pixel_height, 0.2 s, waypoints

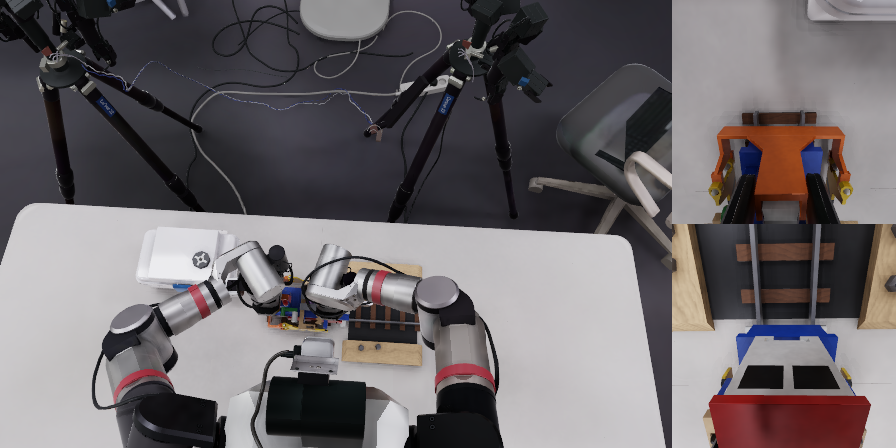R -24 1265 288, 1 100 0, -8 0 -100, 46. L -172 1256 299, 0 100 0, 8 0 100, 32. Camera 1358, -1 93 37, 100 1 0

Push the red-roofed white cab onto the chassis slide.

R330301093500500501454 L272296102500500500514
